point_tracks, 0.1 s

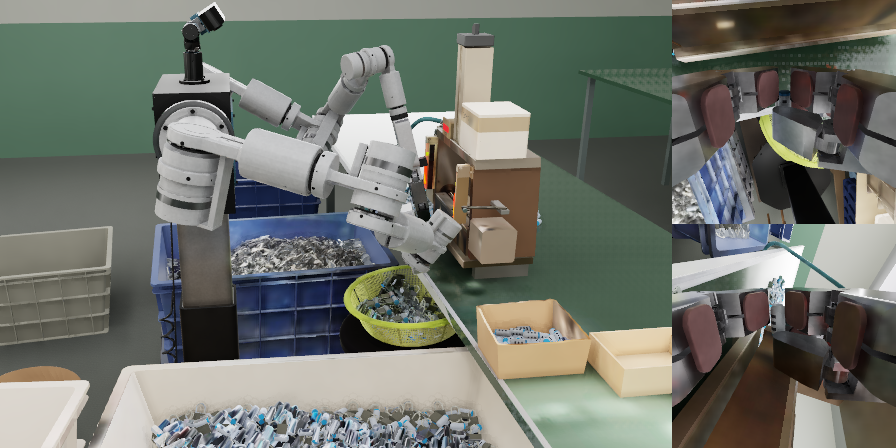R 203 -8 2023, 7 -20 98, -25 -95 -18, 17. L 241 -12 2012, 25 95 18, -6 21 -98, 17. Camera 769, 0 -94 -34
0: (411.3, 230.3, 1.906)
1: (411.5, 227.7, 2.026)
2: (408.3, 214.7, 2.020)
10: (414.1, 177.4, 1.990)
11: (424.9, 221.1, 1.994)
12: (424.0, 218.4, 2.030)

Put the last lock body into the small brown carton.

0: (411.3, 230.3, 1.906)
1: (411.6, 227.7, 2.026)
2: (408.3, 214.7, 2.020)
10: (413.9, 178.8, 1.995)
11: (424.4, 222.4, 2.000)
12: (423.5, 219.4, 2.037)
